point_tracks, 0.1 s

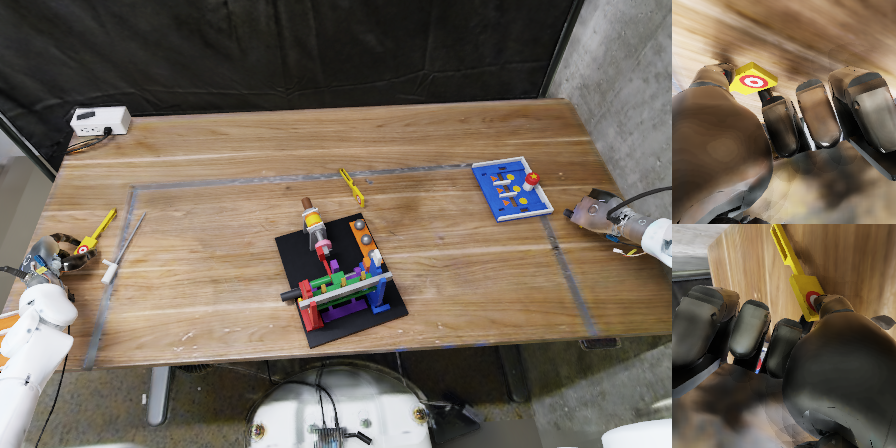R 602 -6 1032, 43 8 90, 62 70 -36, 6, tips -13 -157 234, -14 -170 235, 3 -143 142, 23 -147 143, 40 -148 124. L -589 55 1004, 20 -1 98, -93 -31 19, 30, tips -44 147 232, -44 187 232, -19 151 138, 1 153 133, 18 163 120. Camera 875, 0 -55 -83
0: (590.1, 216.8, 0.924)
1: (580.3, 217.7, 1.037)
2: (589.3, 225.2, 1.027)
3: (-0.013, -0.157, 0.234)
4: (-0.014, -0.170, 0.235)
5: (0.003, -0.143, 0.142)
6: (0.023, -0.147, 0.143)
7: (0.040, -0.148, 0.124)
10: (41.1, 251.2, 0.887)
11: (77.0, 244.2, 1.009)
12: (94.5, 250.9, 1.000)
13: (-0.044, 0.147, 0.232)
14: (-0.044, 0.187, 0.232)
15: (-0.019, 0.151, 0.138)
16: (0.001, 0.153, 0.133)
17: (0.018, 0.163, 0.120)

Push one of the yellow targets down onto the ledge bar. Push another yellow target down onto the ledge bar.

0: (590.1, 216.9, 0.924)
1: (581.3, 218.5, 1.036)
2: (588.2, 224.3, 1.028)
10: (41.0, 251.1, 0.887)
11: (82.1, 246.2, 1.006)
12: (89.1, 248.9, 1.003)
